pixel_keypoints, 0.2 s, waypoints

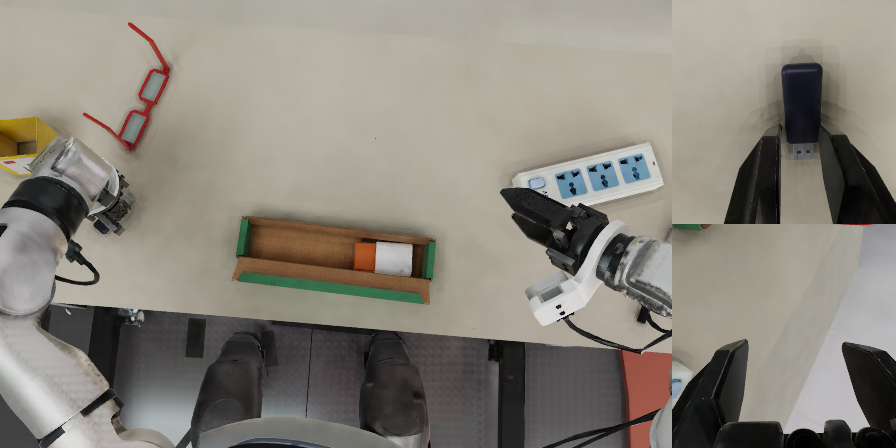R 191 -18 717, -67 -43 61, -45 -42 -79, 52. L -278 -21 855, 0 21 98, -74 -66 14, 19. Camera 852, 0 -19 -98

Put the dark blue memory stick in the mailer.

R785552500688495498673453503 L247427451274458457290479459
